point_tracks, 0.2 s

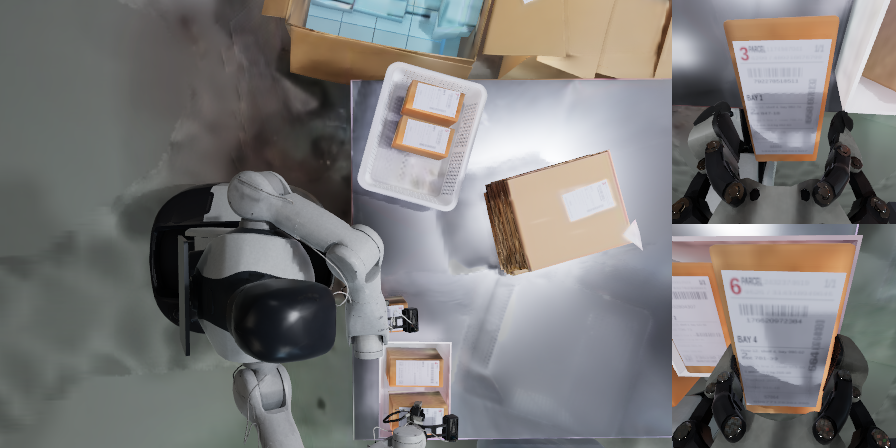R 246 576 1824, 27 -3 96, 0 100 3, 91. L 136 287 1858, 22 -5 97, 7 100 4, 98. Camera 2000, 0 3 -100
0: (412.8, 432.8, 1.708)
1: (418.9, 399.8, 1.822)
2: (418.7, 436.7, 1.826)
10: (374.7, 327.6, 1.741)
11: (382.2, 338.5, 1.860)
12: (379.7, 299.8, 1.856)

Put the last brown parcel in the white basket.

0: (410.9, 428.9, 1.737)
1: (416.6, 403.1, 1.851)
2: (416.5, 426.3, 1.854)
10: (374.3, 326.7, 1.752)
11: (381.6, 337.6, 1.871)
12: (378.9, 299.2, 1.867)
